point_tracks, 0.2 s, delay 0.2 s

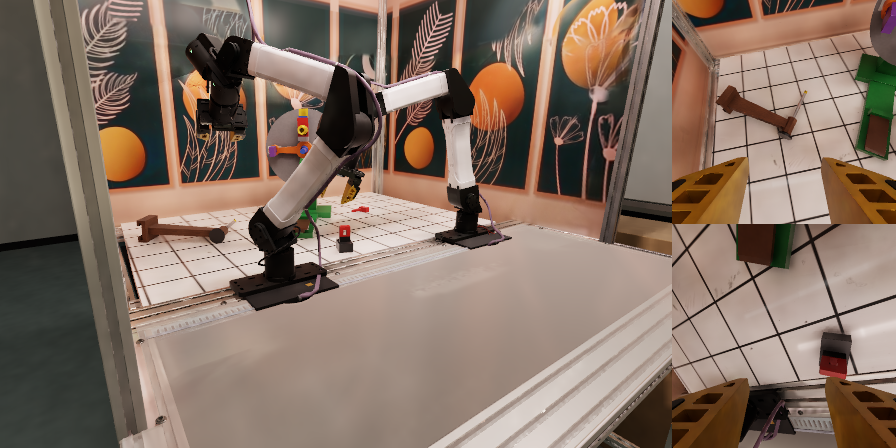R -8 -72 978, -36 90 24, 92 30 25, 51. L -276 -208 872, -35 39 85, 92 -5 39, 48. Camera 328, 0 -96 -26
0: (349.7, 153.8, 0.949)
1: (320.6, 192.4, 0.969)
2: (345.4, 200.9, 0.987)
10: (223.9, 102.0, 0.770)
11: (234.2, 136.9, 0.885)
12: (204.4, 135.5, 0.859)

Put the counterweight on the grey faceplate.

0: (347.1, 161.2, 0.936)
1: (330.2, 206.8, 0.962)
2: (357.1, 207.5, 0.975)
10: (227.0, 102.1, 0.768)
11: (241.3, 137.3, 0.884)
12: (211.2, 137.4, 0.861)
